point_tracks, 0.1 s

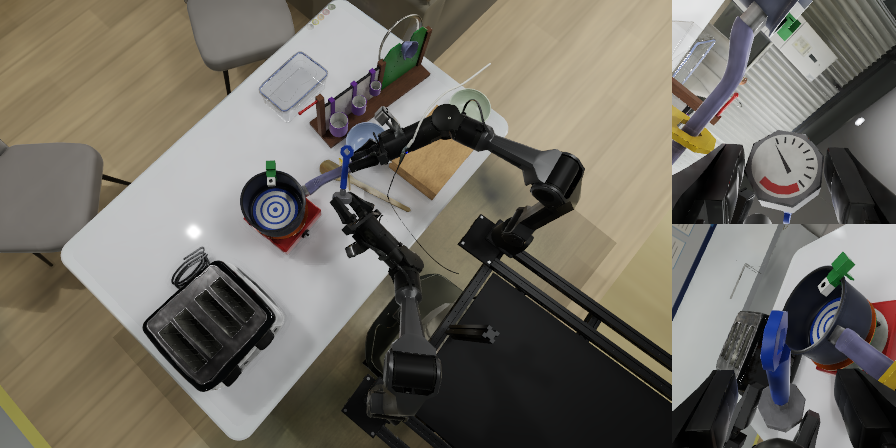R 45 -143 916, -89 37 27, 9 -42 90, 55. L 17 -57 953, -67 -72 19, -51 25 -82, 47. Camera 1154, 0 -25 -97
0: (404.0, 139.9, 0.885)
1: (354.6, 166.7, 0.883)
2: (356.2, 157.6, 0.950)
10: (377.4, 236.5, 0.930)
11: (336.1, 203.2, 0.925)
12: (349.7, 197.5, 0.980)

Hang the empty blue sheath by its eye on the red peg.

0: (400.3, 142.5, 0.878)
1: (350.9, 169.7, 0.874)
2: (351.9, 160.1, 0.941)
10: (377.4, 236.5, 0.930)
11: (340.9, 201.3, 0.944)
12: (345.3, 199.4, 0.962)
